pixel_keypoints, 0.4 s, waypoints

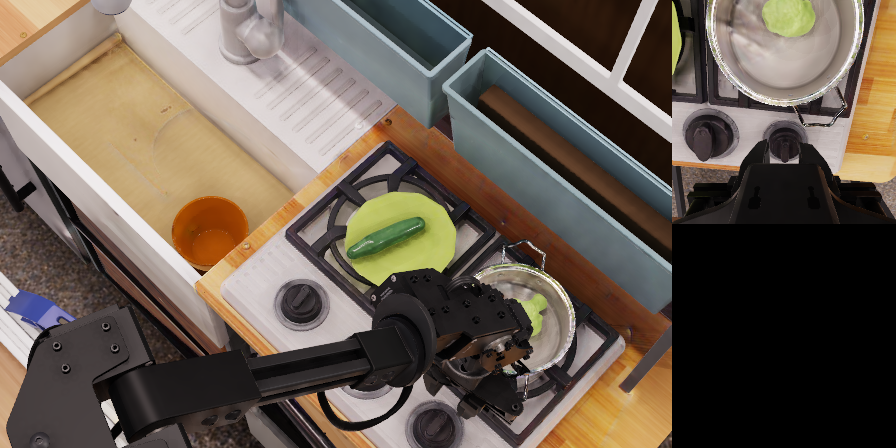R 93 130 794, -1 43 90, 77 57 -27, 25. Camera 838, 0 -43 -90

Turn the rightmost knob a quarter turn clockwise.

R620727546584769538624814541
